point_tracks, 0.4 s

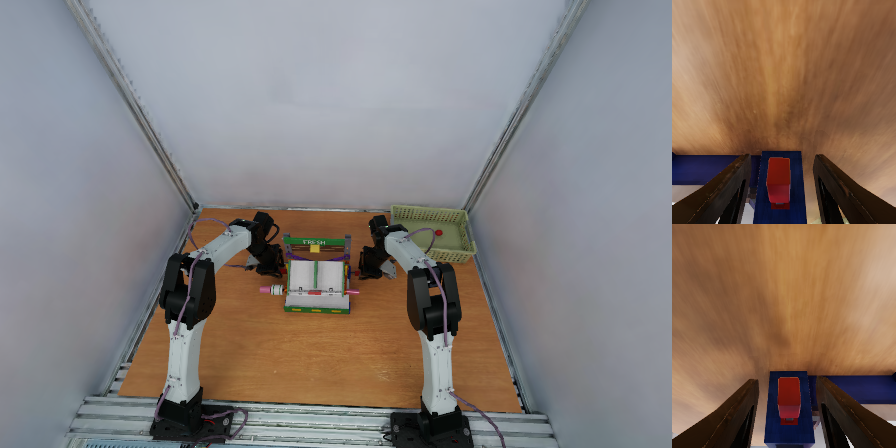R 88 169 968, -37 57 74, -6 78 -63, 39. L -194 164 977, 35 61 71, 7 -77 63, 43. Camera 895, 0 -63 -77
0: (377.8, 255.9, 0.879)
1: (361.3, 265.2, 0.986)
2: (361.2, 280.3, 0.949)
10: (262.2, 252.1, 0.892)
11: (282.5, 263.0, 0.997)
12: (278.9, 278.8, 0.957)

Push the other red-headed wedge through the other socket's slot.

0: (384.7, 255.8, 0.878)
1: (367.4, 270.2, 0.972)
2: (367.5, 275.3, 0.959)
10: (254.0, 251.6, 0.887)
11: (273.8, 267.9, 0.978)
12: (272.6, 272.9, 0.965)
